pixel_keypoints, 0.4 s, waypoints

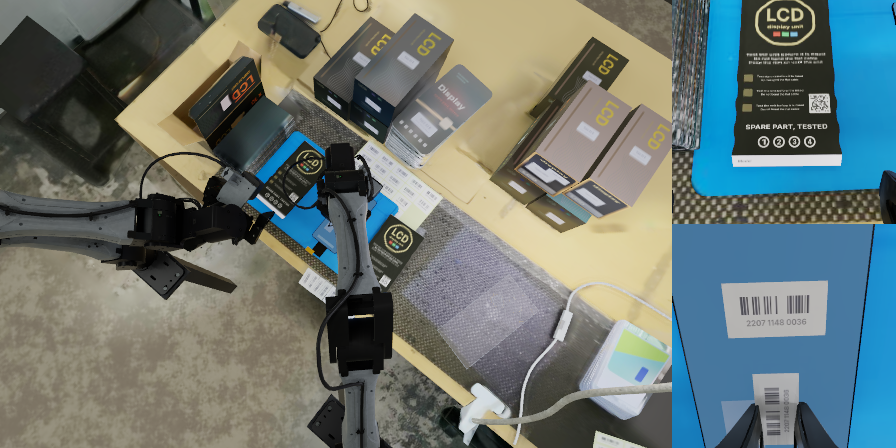R 19 -12 931, 3 21 98, 77 61 -16, 18. L -178 -48 855, 43 -36 83, 78 62 -13, 97. Camera 924, 1 -24 -97

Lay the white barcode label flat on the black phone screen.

R507474498503487498512499499 L377496501438493500395440501
